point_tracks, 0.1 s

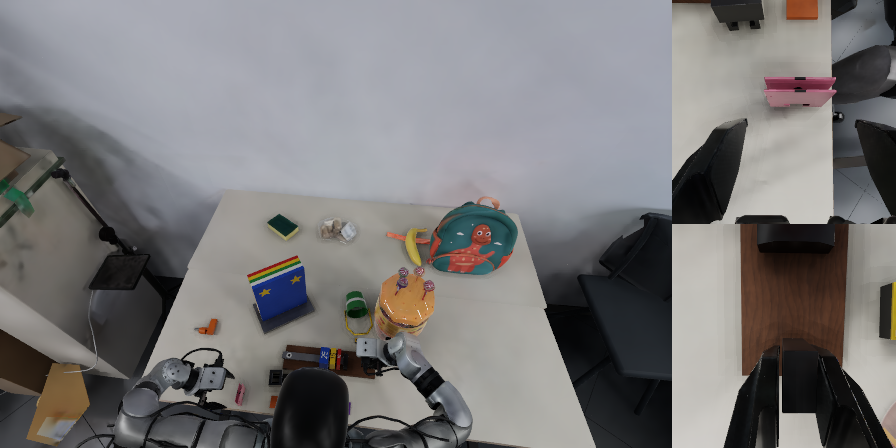R 98 395 976, -44 54 71, 9 -76 64, 14. L -287 441 904, 62 55 56, -9 76 -65, 66. Camera 1030, 3 -64 -77
0: (394.3, 351.2, 0.890)
1: (370.3, 369.1, 0.965)
2: (370.6, 356.9, 0.987)
10: (187.6, 378.0, 0.837)
11: (222.1, 409.6, 0.876)
12: (231.6, 374.6, 0.932)

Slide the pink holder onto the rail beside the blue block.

0: (394.3, 351.2, 0.890)
1: (370.3, 366.6, 0.969)
2: (370.5, 359.4, 0.982)
10: (189.9, 378.7, 0.841)
11: (224.2, 410.2, 0.880)
12: (233.5, 374.8, 0.936)
